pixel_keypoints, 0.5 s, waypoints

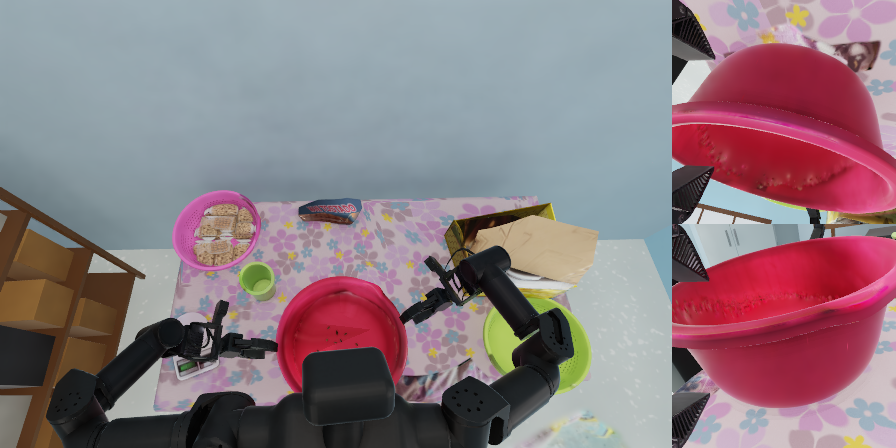R 227 320 1148, -70 63 33, 58 23 78, 93. L -199 404 1117, 84 30 45, 54 -47 -70, 92. Camera 1370, -2 -44 -90

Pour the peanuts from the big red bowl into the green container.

R594619504559649508572650500 L406684505450686502434698507
